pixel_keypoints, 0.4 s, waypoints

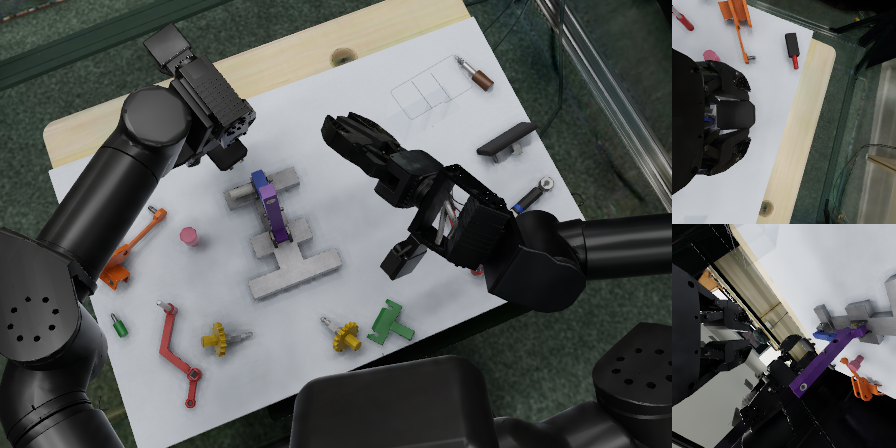R 5 -140 917, -67 -59 45, -65 19 -73, 15. L -188 -131 1045, -15 10 98, 78 -61 18, 54. Camera 1046, 1 -28 -96

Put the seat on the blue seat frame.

R564422500512349502494352498 L402343489415360487396371496
